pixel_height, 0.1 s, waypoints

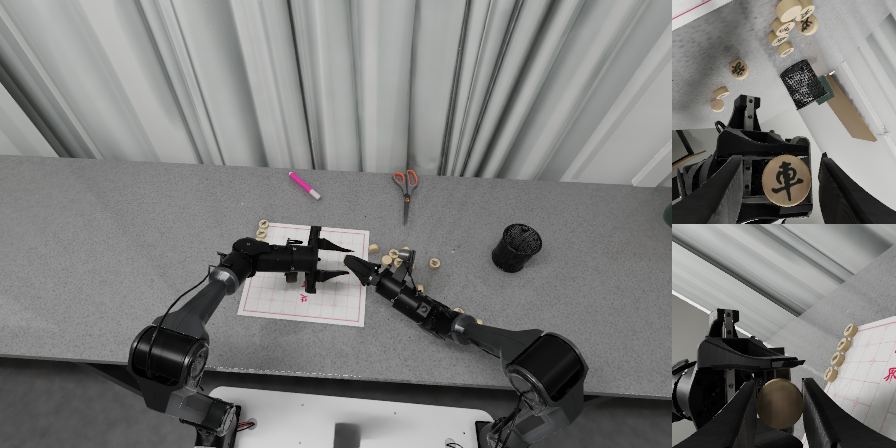R 39 764 424, -82 -7 57, 25 85 46, 25. L 19 767 426, 93 36 13, 8 -53 85, 41. Camera 905, 0 82 57, 100 0 0

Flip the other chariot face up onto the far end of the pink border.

R352261140500500499494 L343261138500499501477
